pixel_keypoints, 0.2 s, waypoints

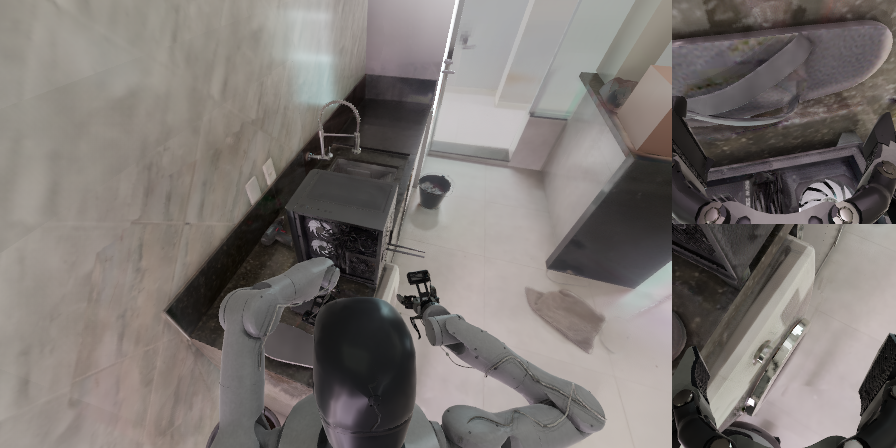R 282 251 1038, -12 -19 97, 99 -14 9, 119. L -70 308 1121, -10 60 79, -93 -34 13, 121. Camera 1103, -4 -70 -71

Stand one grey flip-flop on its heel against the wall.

R591626500558607499596598500 L488598501469608500502627502
